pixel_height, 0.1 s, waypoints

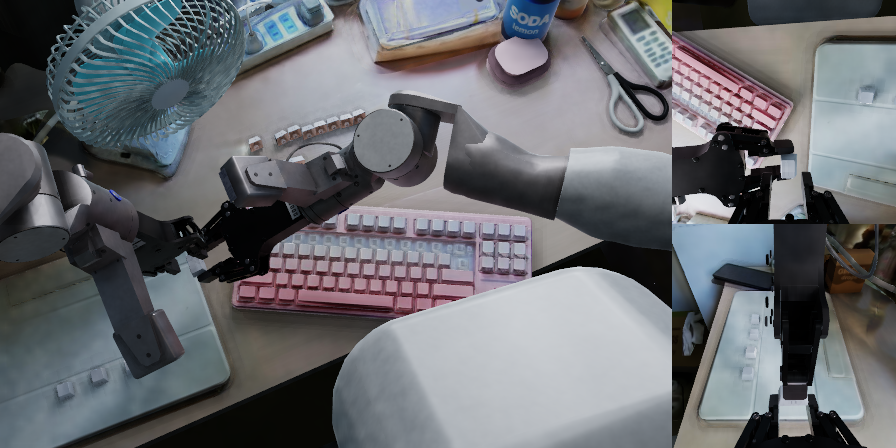R -149 895 319, -82 47 -33, -38 0 93, 25. L -165 857 311, 31 94 13, -87 34 -36, 28. Camera 986, 0 93 38, 100 0 0

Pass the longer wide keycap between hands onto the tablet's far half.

R205263091500500500489 L187260116499501501499
